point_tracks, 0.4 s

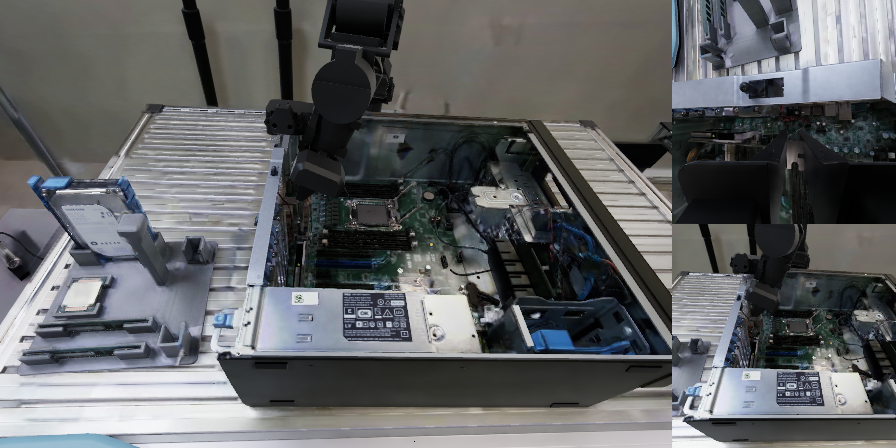R -49 -47 494, -42 74 53, 1 -58 81, 7. Camera 471, 6 -66 -75
0: (337.1, 118.3, 0.431)
1: (301.8, 196.9, 0.483)
2: (303.6, 187.5, 0.506)

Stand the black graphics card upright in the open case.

0: (336.4, 123.1, 0.435)
1: (301.8, 199.1, 0.491)
2: (303.0, 192.1, 0.507)
